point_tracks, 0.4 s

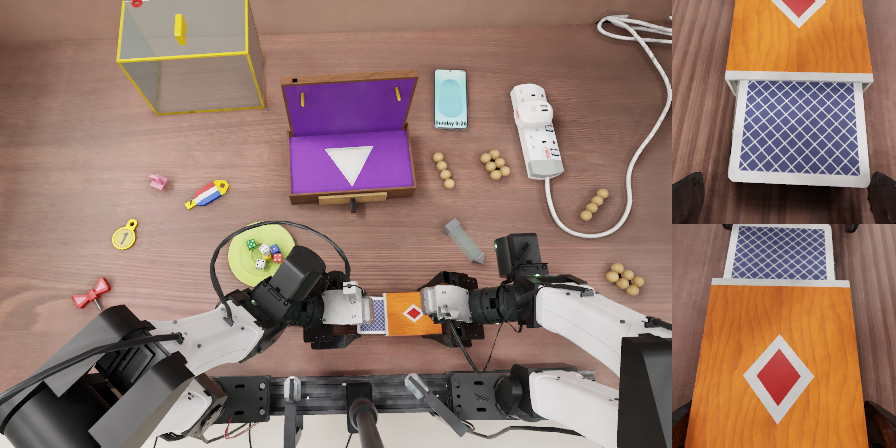R 161 159 752, -71 23 67, -3 -95 30, 74. L 30 158 754, 70 19 69, 4 95 -31, 79. Camera 785, -1 -30 -95
0: (490.6, 306.5, 0.672)
1: (428.9, 340.5, 0.738)
2: (424.2, 286.9, 0.766)
10: (302.1, 308.8, 0.671)
11: (354.5, 341.1, 0.738)
12: (351.6, 284.8, 0.769)

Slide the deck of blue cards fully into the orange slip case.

0: (490.7, 305.5, 0.672)
1: (428.8, 337.4, 0.740)
2: (424.6, 287.5, 0.766)
10: (296.8, 309.9, 0.672)
11: (349.1, 328.7, 0.745)
12: (348.5, 300.2, 0.760)
